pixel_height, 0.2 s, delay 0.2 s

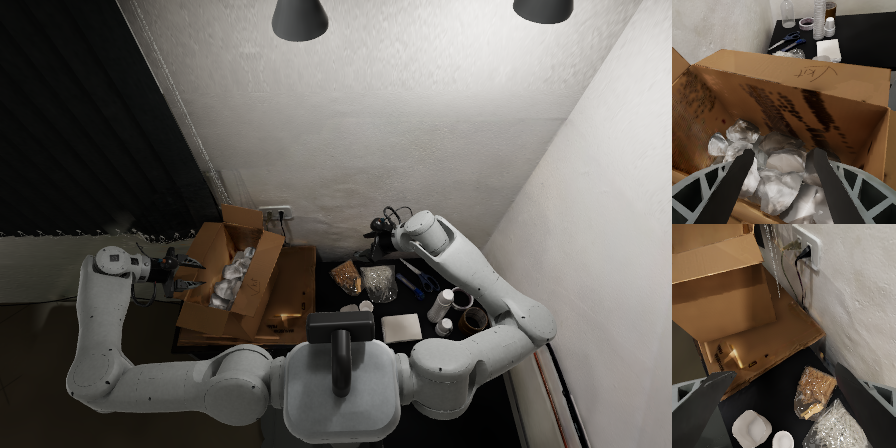R 51 1016 568, -63 72 27, 50 12 86, 82. L -432 1033 483, 70 68 21, 17 14 -98, 50. Camera 1421, -2 84 54, 100 3 0

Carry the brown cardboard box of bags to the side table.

R324239405512485491500 L200280379488525521499
